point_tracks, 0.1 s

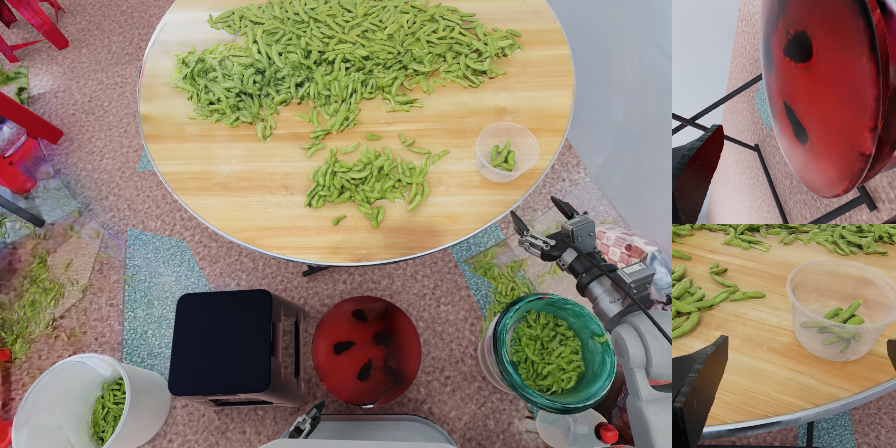R 369 -33 786, -24 -67 70, 94 -35 -1, 80. L -38 486 1092, 62 -45 65, -15 74 65, 84. Camera 880, -6 -38 -92
0: (573.1, 252.2, 0.701)
1: (507.3, 215.7, 0.786)
2: (557.6, 197.1, 0.785)
10: (289.5, 446.4, 1.014)
11: (318.8, 418.7, 1.126)
12: (323.9, 400.9, 1.058)

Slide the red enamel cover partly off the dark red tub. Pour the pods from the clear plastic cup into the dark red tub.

0: (563.1, 233.4, 0.718)
1: (501.3, 203.2, 0.809)
2: (544.3, 184.2, 0.806)
10: (295.9, 447.7, 1.040)
11: (322.9, 417.5, 1.150)
12: (327.1, 402.4, 1.085)
